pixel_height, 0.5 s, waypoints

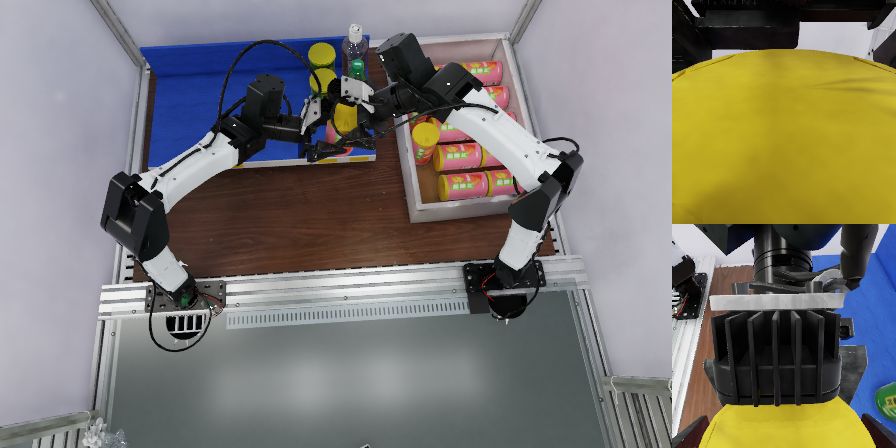R 1 723 464, -80 60 0, 0 -1 100, 90. L 0 775 466, 95 31 2, 1 1 -100, 68. Camera 1031, -1 95 32, 100 1 0

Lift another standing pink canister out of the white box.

R393110295502504491500 L302091270504447501490
